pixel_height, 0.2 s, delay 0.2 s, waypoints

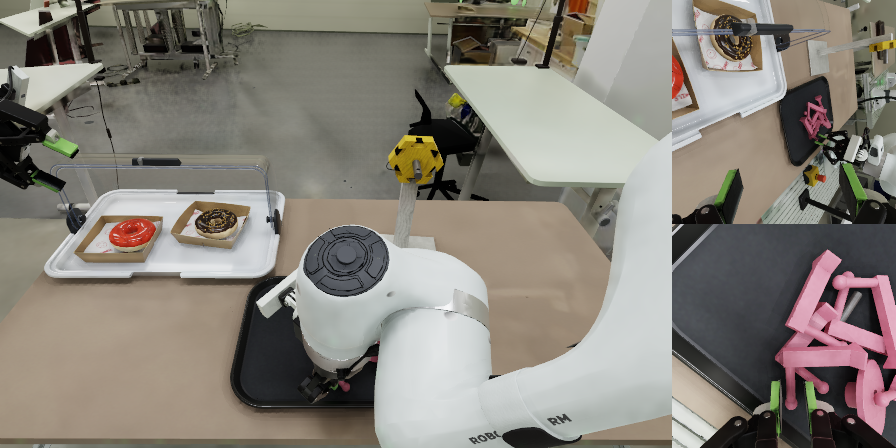R 11 549 327, 0 96 28, 67 -21 71, 24. L -422 327 543, 81 58 3, 58 -81 -12, 88. Camera 581, 1 62 79, 100 -2 0

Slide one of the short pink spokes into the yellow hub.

R336375025500500500498 L069171254500500500500
